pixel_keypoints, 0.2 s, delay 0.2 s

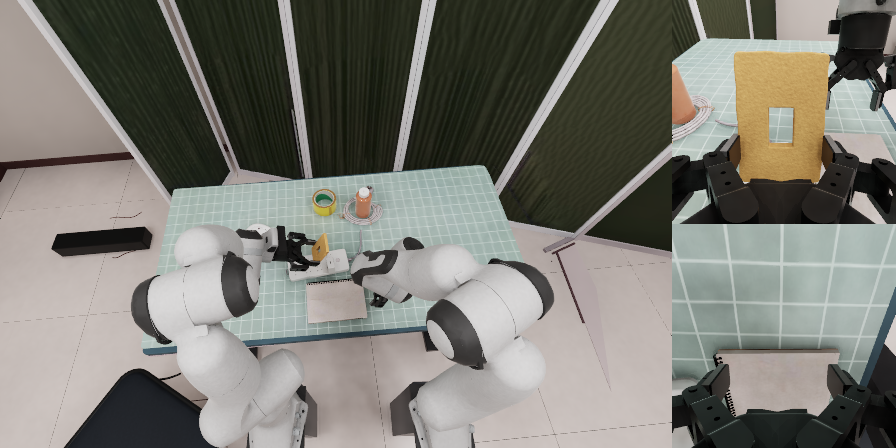R 122 235 1230, -29 53 80, 8 84 -53, 85. L -72 100 1212, 89 11 43, 14 85 -51, 67. Camera 1238, -3 -53 -85

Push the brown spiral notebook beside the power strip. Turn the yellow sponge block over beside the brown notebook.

R555563489530563478534606477 L451542499487552495486534479
